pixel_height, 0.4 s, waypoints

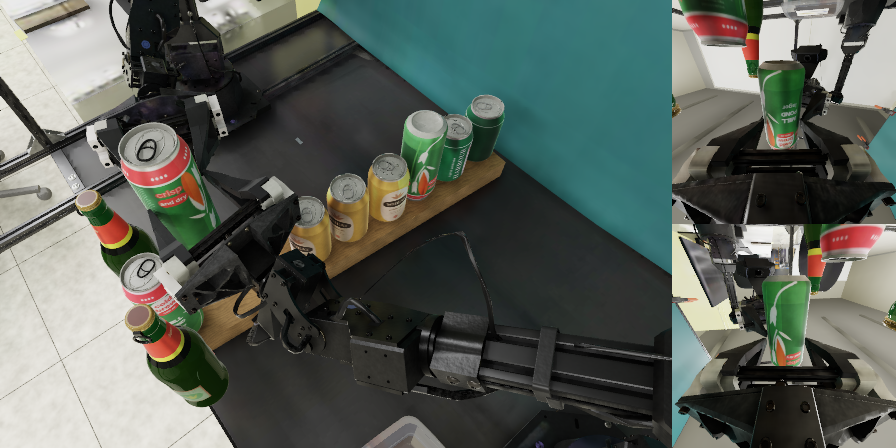R -172 382 288, -74 -2 67, -67 0 -74, 62. L -197 389 328, 35 1 -94, 94 0 35, 58. Camera 699, -3 83 55, 100 3 0

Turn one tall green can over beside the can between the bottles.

R216251199499501499487 L202226192500499499490
